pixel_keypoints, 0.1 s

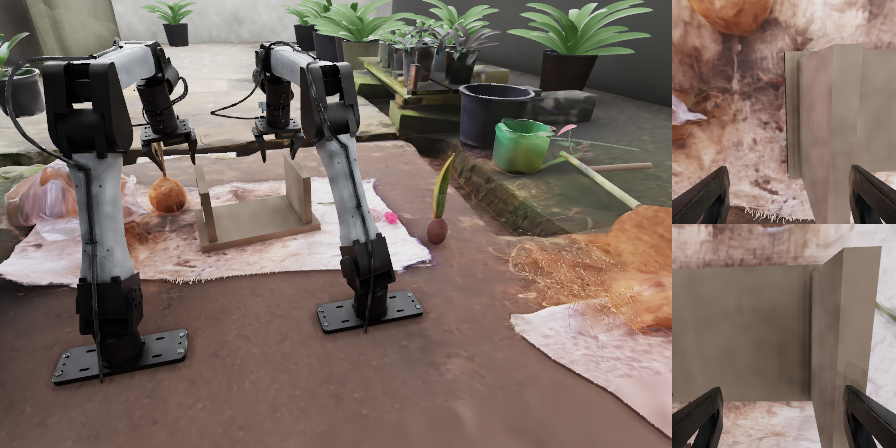R -149 -175 1006, -10 78 62, 93 -14 33, 71. L -376 -146 926, 1 74 68, 93 -25 27, 70. Camera 529, 0 -87 -50

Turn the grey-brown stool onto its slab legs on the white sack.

R454333525439401524469395522 L346347542375411531341421532
